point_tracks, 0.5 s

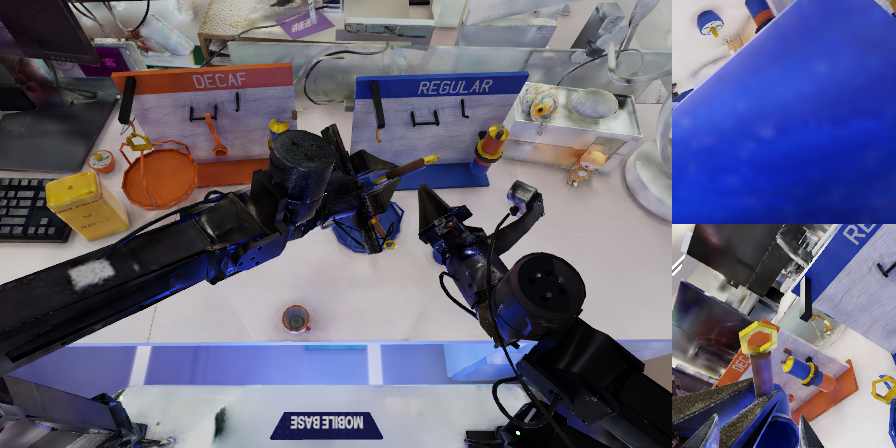R 120 -31 502, -36 -78 52, 51 30 80, 37. L 77 -67 537, 75 -31 59, -36 -93 -3, 14. Camera 716, 2 -48 -88
0: (482.9, 280.1, 0.439)
1: (423.3, 191.4, 0.479)
2: (437.5, 207.1, 0.524)
10: (325.4, 199.4, 0.467)
11: (388.5, 163.2, 0.536)
12: (397.5, 186.5, 0.537)

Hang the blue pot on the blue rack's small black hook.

0: (466.6, 258.5, 0.454)
1: (410.4, 174.0, 0.493)
2: (425.5, 190.3, 0.538)
10: (325.3, 199.3, 0.466)
11: (390.4, 167.7, 0.536)
12: (395.7, 181.5, 0.537)
